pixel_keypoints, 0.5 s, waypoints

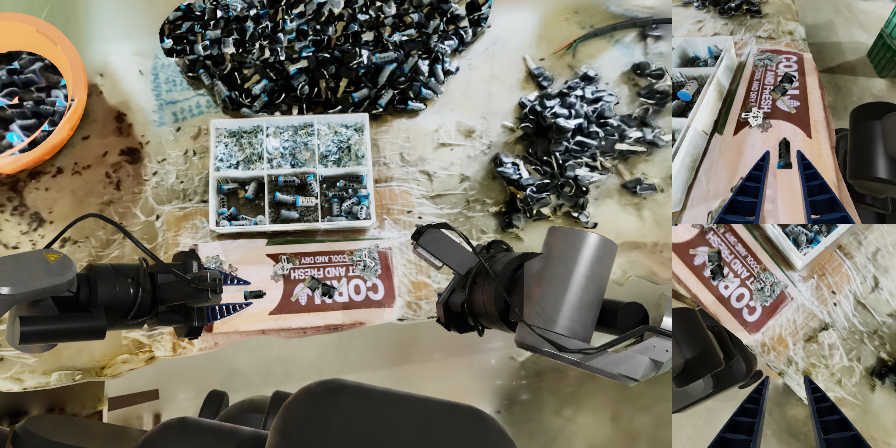R 160 85 847, -22 5 98, 59 -79 17, 34. L -140 105 914, 81 3 58, 11 97 -21, 26. Camera 942, 0 -21 -98

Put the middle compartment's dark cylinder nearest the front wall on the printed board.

R655599500603617500627567501 L321608481402629481400578483
